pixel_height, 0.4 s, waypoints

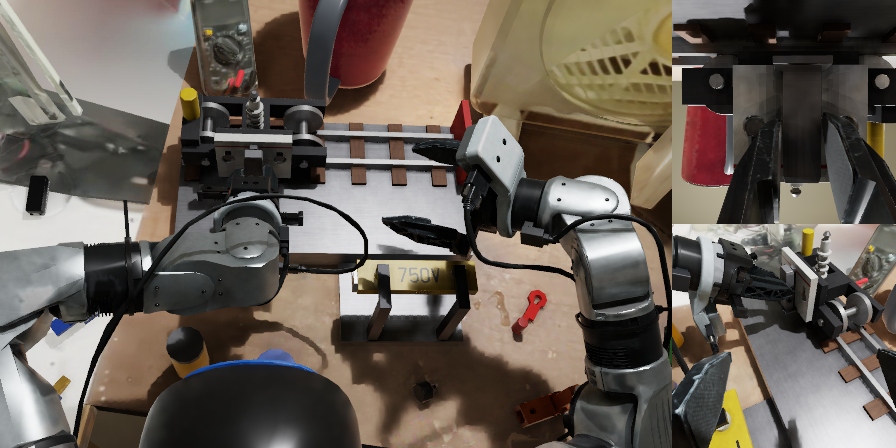R 119 547 335, -86 37 36, 39 0 92, 82. L -35 616 385, -3 49 87, -100 0 -3, 20. Camera 716, 8 88 47, 100 -9 0

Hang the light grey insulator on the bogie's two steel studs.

R407185169 L254166100500500500480
